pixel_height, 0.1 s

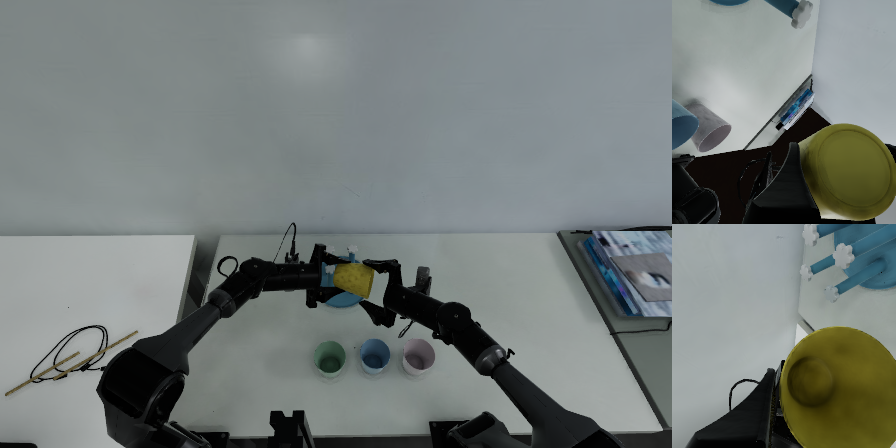R 76 685 396, -67 39 63, -5 82 -57, 96. L 18 687 420, 85 43 30, 15 -75 65, 62. Camera 940, 0 77 64, 100 -1 0

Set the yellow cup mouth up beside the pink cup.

R365281260501501501491 L341272263502499498481
